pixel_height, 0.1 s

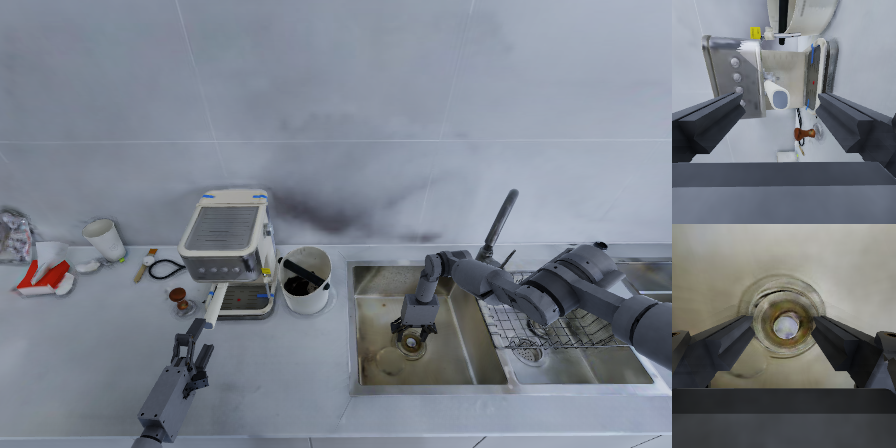R 240 964 504, -1 100 -4, 100 1 0, 63. L -296 676 365, 8 17 98, -1 99 -17, 74. Base. Camera 988, 0 68 73, 100 0 0

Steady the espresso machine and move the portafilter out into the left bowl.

R405330040504503503502 L205333313500500500500 B500500500
